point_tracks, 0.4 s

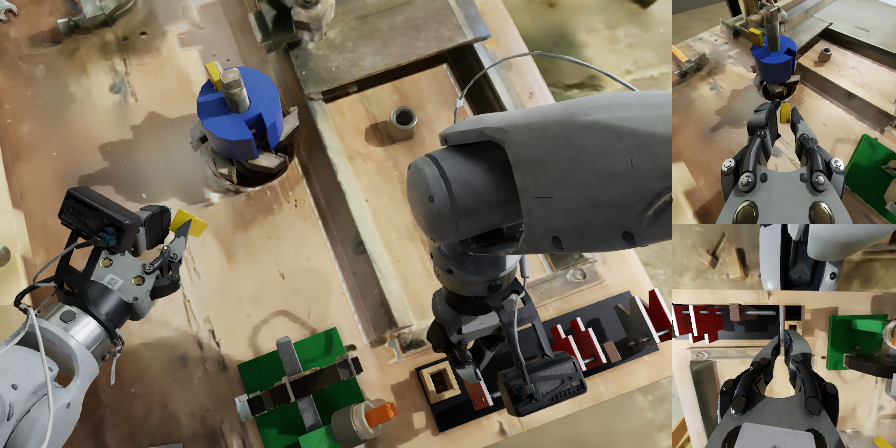R 145 150 676, 13 74 66, -94 30 -15, 4. L -178 2 701, 44 -66 61, 88 44 -15, 13. Camera 798, 0 -32 -95
0: (472.5, 288.0, 0.597)
1: (481.4, 359.8, 0.678)
2: (460.7, 367.4, 0.674)
10: (104.6, 305.2, 0.627)
11: (188.5, 232.2, 0.698)
12: (163.8, 219.2, 0.703)

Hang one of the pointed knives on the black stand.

0: (471.3, 290.9, 0.607)
1: (478.5, 362.2, 0.687)
2: (461.8, 368.3, 0.684)
10: (104.6, 305.0, 0.627)
11: (183.6, 229.4, 0.699)
12: (168.4, 221.5, 0.702)
